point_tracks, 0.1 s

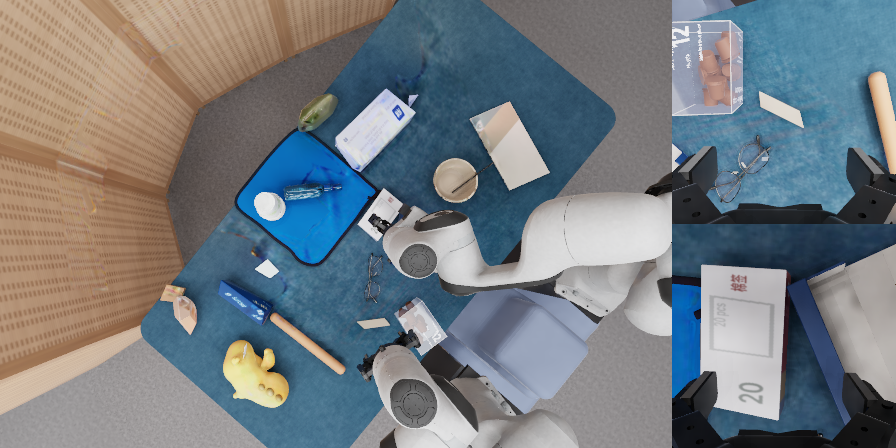R 147 16 1094, -3 -17 99, 81 57 12, 85. L 112 284 926, -1 5 100, -83 55 -4, 85. Camera 1167, 0 -5 -100
0: (398.5, 239.0, 0.975)
1: (374.9, 218.9, 1.087)
2: (405.5, 240.9, 1.100)
10: (392.7, 362.6, 0.807)
11: (366.0, 360.2, 0.925)
12: (403.7, 334.5, 0.928)

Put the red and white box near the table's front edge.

0: (392.7, 236.3, 0.986)
1: (370.3, 215.7, 1.097)
2: (400.5, 237.7, 1.111)
10: (392.3, 363.6, 0.805)
11: (365.4, 360.9, 0.923)
12: (403.5, 335.7, 0.927)
